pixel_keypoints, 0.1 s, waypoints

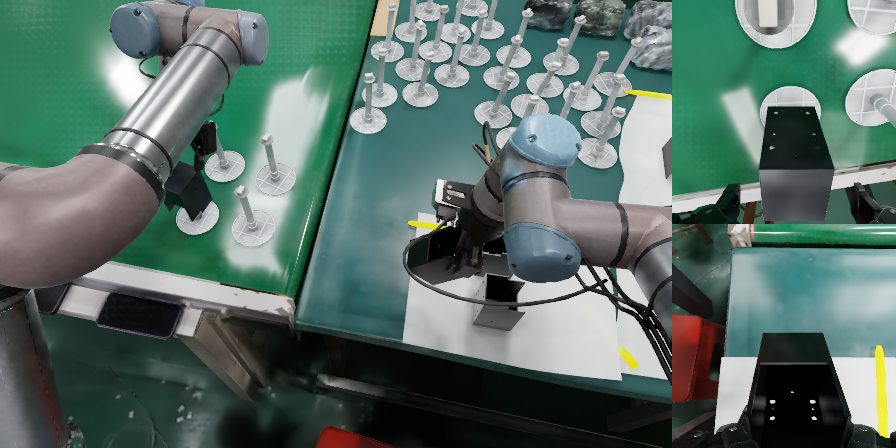R 208 51 816, -14 49 86, 20 -84 51, 63. L -313 -121 929, -18 85 50, 90 34 -25, 87. Camera 880, -4 -53 -85

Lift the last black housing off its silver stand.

R627506520615575528616542503 L346339510368438509322412510
